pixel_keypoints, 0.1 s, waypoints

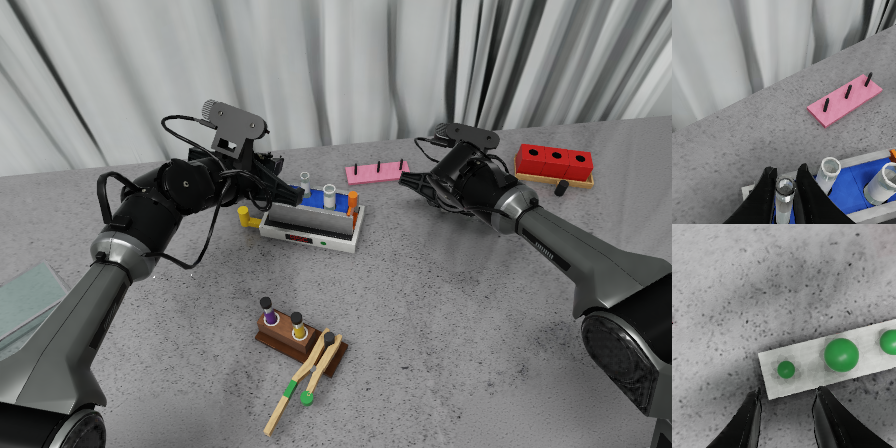R 193 -43 794, 20 6 98, 94 27 -21, 24. L -92 -87 699, 40 -31 86, 89 36 -28, 9. Camera 657, 0 -60 -80

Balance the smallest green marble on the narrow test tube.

R620445498606455497629464499 L388444509443418510431411506
